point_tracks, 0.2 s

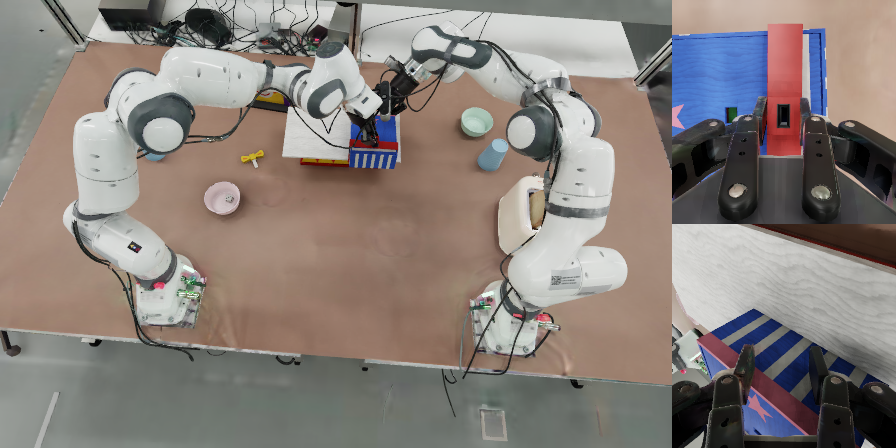R 135 -369 1285, -62 59 51, 76 28 59, 40. L 120 -261 1178, 39 43 81, -6 89 -44, 24. Camera 1190, 2 -40 -92
0: (400.3, 88.4, 1.224)
1: (369.2, 111.8, 1.268)
2: (381.5, 119.7, 1.303)
10: (361.5, 114.7, 1.080)
11: (374.2, 146.0, 1.168)
12: (374.4, 134.8, 1.187)

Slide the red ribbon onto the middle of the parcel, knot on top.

0: (400.3, 88.4, 1.224)
1: (369.3, 111.9, 1.268)
2: (381.4, 119.7, 1.303)
10: (361.2, 112.5, 1.081)
11: (373.7, 140.3, 1.176)
12: (373.8, 135.1, 1.185)
